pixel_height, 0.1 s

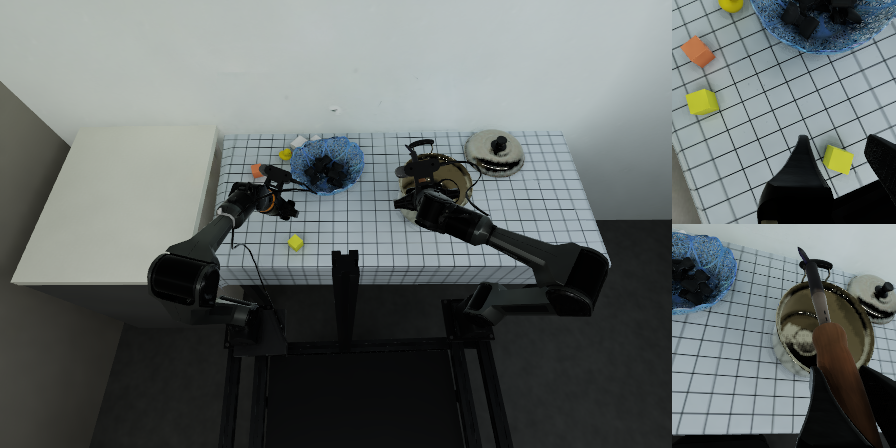R 200 740 465, 13 72 68, 97 -23 6, 30. L -169 854 494, 18 90 40, 91 1 -41, 50. Camera 1008, -2 89 46, 100 2 0

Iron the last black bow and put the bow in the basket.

R429192262499526510470 L283207154500500500501
